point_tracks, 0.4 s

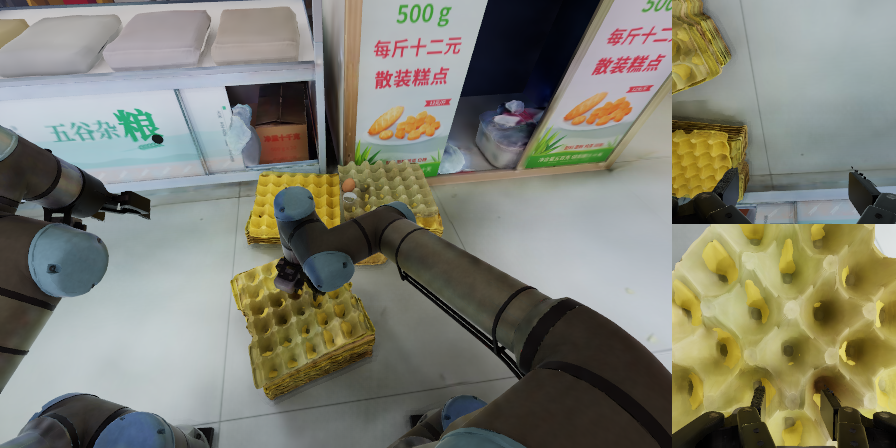R -74 169 825, 0 67 75, -92 -29 25, 48. L -433 -18 679, -1 24 97, -100 5 -2, 87. Camera 920, 0 -67 -74
0: (303.2, 263.8, 0.736)
1: (318.9, 295.9, 0.817)
2: (294.6, 286.8, 0.834)
10: (83.4, 196.3, 0.562)
11: (99.6, 216.2, 0.677)
12: (152.3, 213.9, 0.680)

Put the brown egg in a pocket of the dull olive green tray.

0: (302.8, 259.0, 0.725)
1: (319.2, 292.2, 0.806)
2: (293.8, 282.8, 0.824)
